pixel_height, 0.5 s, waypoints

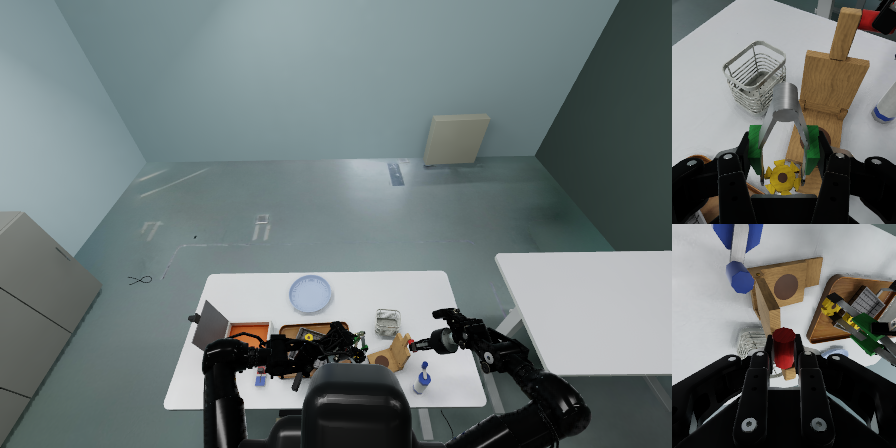R 257 1040 403, -48 85 21, -87 -42 -27, 22. L 70 1054 421, 63 66 40, 53 0 -85, 54. Camera 1239, -1 72 69, 100 2 0

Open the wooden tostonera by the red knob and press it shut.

R414347199499499500478 L344344185500500500490
